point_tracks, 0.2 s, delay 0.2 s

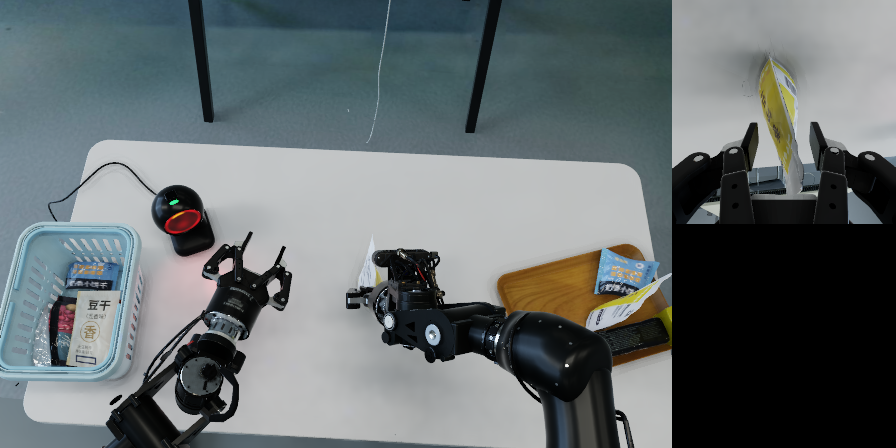R 73 122 1130, -14 -4 99, -99 1 -14, 49. L -116 35 1020, 29 -71 64, -91 -41 -5, 55. Camera 1167, 0 -43 -90
0: (391.7, 302.4, 1.011)
1: (395.0, 290.8, 1.135)
2: (357.5, 291.8, 1.125)
10: (236.7, 303.8, 0.943)
11: (244.1, 236.1, 1.018)
12: (286.1, 254.9, 1.022)

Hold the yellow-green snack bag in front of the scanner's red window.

0: (392.5, 301.3, 0.996)
1: (395.7, 289.5, 1.120)
2: (357.5, 290.8, 1.110)
10: (242.4, 335.5, 0.943)
11: (255.5, 273.4, 1.033)
12: (293.3, 290.4, 1.027)
